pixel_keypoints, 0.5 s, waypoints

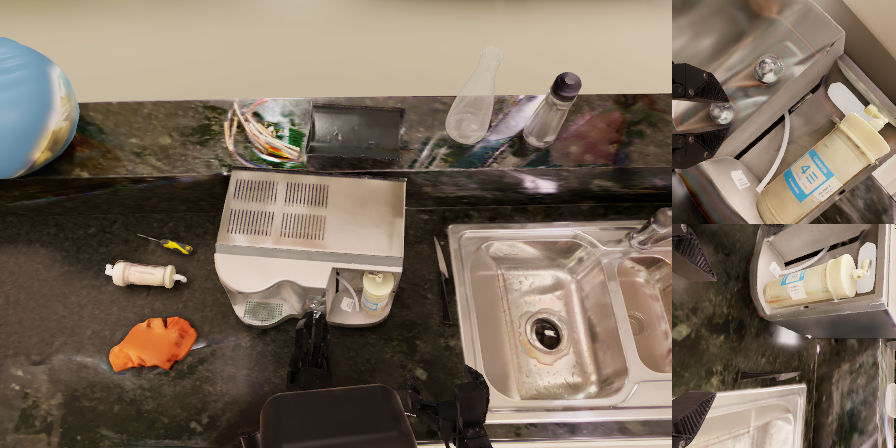R 205 295 1148, -15 -47 87, 99 -14 9, 103. L -48 208 1231, 5 -90 44, 74 33 58, 25. Camera 1291, 1 -44 -90

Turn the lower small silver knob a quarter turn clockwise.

L475723499482644500479637497
